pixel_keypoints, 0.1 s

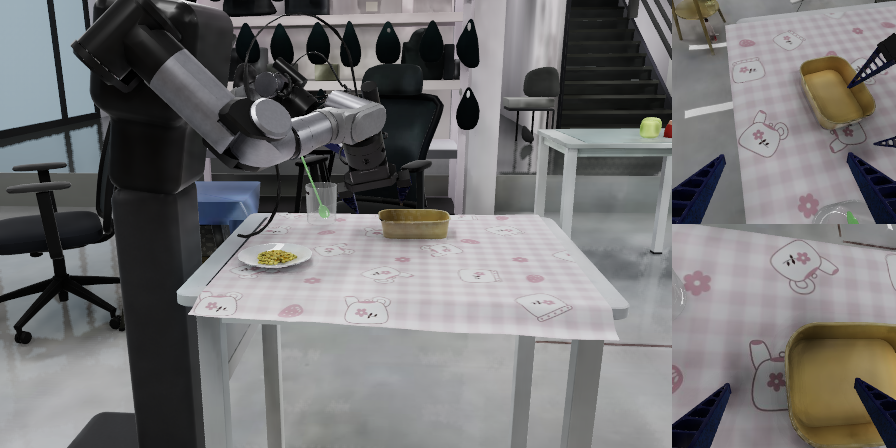R 102 -44 1466, 20 60 78, 98 -18 -11, 103. L 46 -186 1599, 78 62 -13, -33 22 -92, 103. Camera 418, -1 -96 -27

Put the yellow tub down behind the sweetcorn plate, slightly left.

R534425502524479500559469503
